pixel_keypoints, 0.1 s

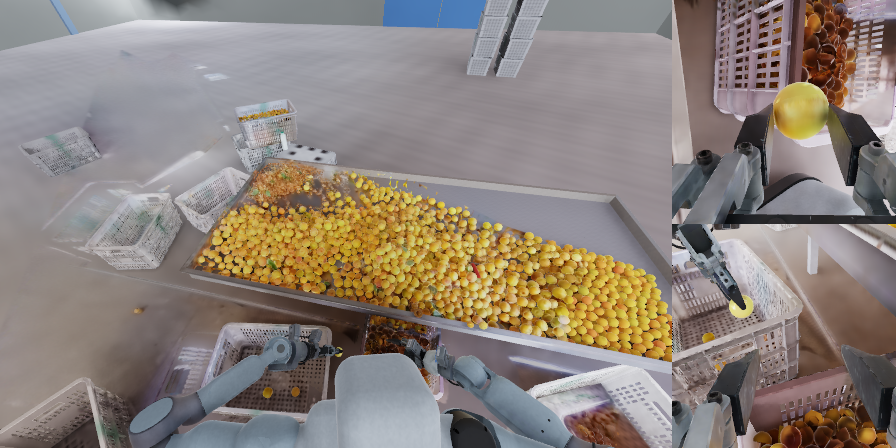R 191 475 1013, -79 1 61, 47 -64 61, 55. L 8 525 1077, 70 32 64, 71 -42 -56, 33. Camera 1504, -2 -70 -72

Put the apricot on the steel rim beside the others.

R567692526535700511541668521 L487687502514684495508686492
